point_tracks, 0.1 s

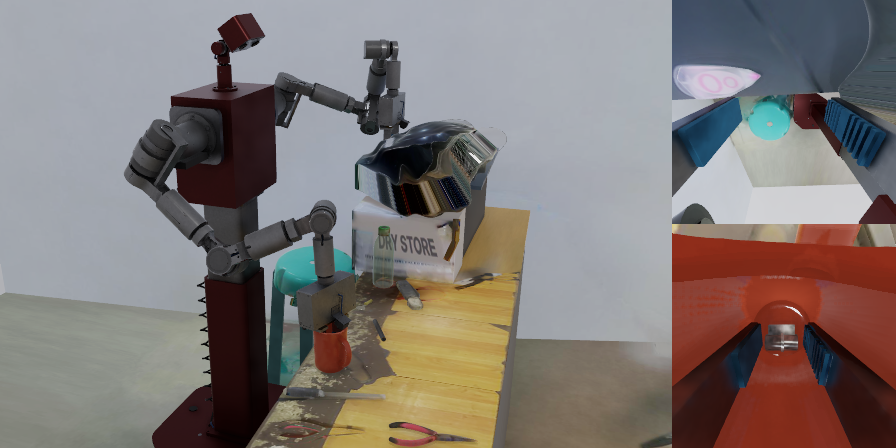R -12 282 1617, 6 95 30, -64 26 -72, 38. L 171 -238 2256, -1 95 31, -34 29 -89, 74. Camera 862, 0 -94 -34
0: (327.2, 300.7, 1.582)
1: (339.1, 345.2, 1.638)
2: (322.2, 355.4, 1.596)
10: (392.1, 109.2, 2.219)
11: (386.6, 150.6, 2.214)
12: (394.9, 144.7, 2.298)

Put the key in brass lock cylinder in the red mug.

0: (326.2, 294.9, 1.580)
1: (337.7, 340.5, 1.632)
2: (323.0, 349.2, 1.596)
10: (392.1, 109.2, 2.219)
11: (386.7, 150.6, 2.214)
12: (395.0, 144.7, 2.298)
